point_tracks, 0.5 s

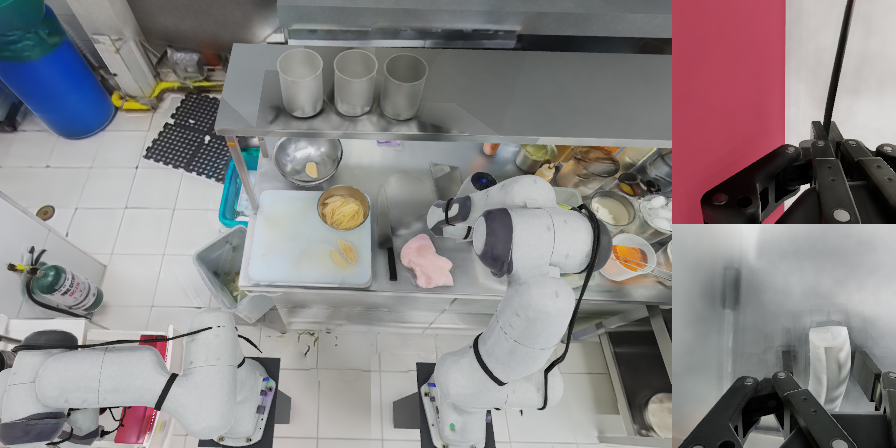R 399 16 1350, 3 38 93, -98 18 -4, 52. L -719 617 1359, 32 35 88, -95 13 30, 6. Camera 1218, 1 -46 -89
0: (460.7, 214.7, 1.239)
1: (461.6, 226.6, 1.351)
2: (441.3, 230.3, 1.349)
10: (99.8, 403.2, 1.253)
11: (126.4, 401.4, 1.363)
12: (132.2, 401.4, 1.355)

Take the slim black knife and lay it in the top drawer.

0: (460.4, 214.6, 1.241)
1: (461.3, 226.6, 1.353)
2: (441.1, 230.3, 1.350)
10: (101.8, 401.8, 1.261)
11: (128.9, 399.3, 1.370)
12: (133.4, 399.4, 1.364)
